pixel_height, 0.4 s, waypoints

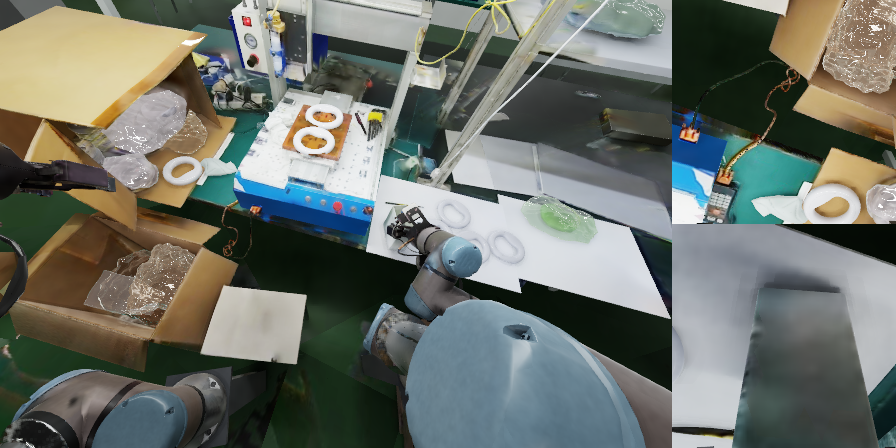R 280 653 379, -4 74 67, -100 0 -6, 87. L -396 336 245, -5 87 49, -99 2 -12, 88. Camera 760, 7 87 50, 100 -8 0

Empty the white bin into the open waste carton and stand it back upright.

R405226107500500500497
